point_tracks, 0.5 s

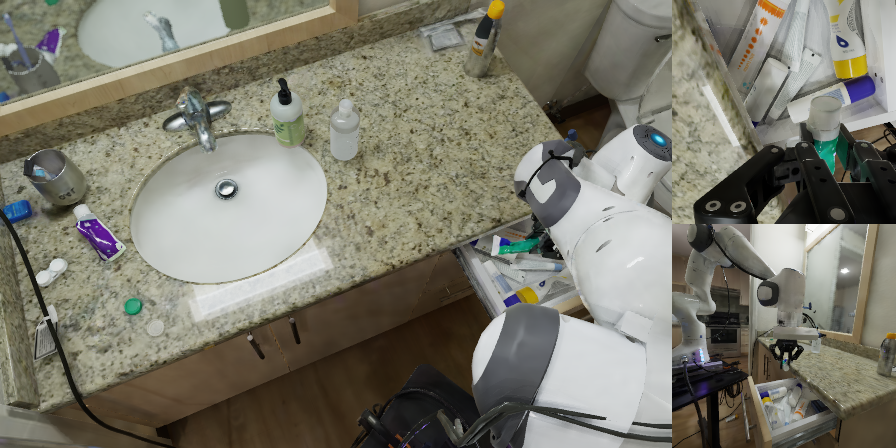R 386 38 1017, -15 44 89, 9 90 -43, 24. Camera 979, 0 -42 -91
0: (568.0, 215.7, 0.911)
1: (531.6, 233.2, 1.027)
2: (537.4, 254.1, 1.008)

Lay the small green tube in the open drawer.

0: (590.3, 233.0, 0.994)
1: (552.9, 252.0, 1.104)
2: (554.8, 260.8, 1.095)
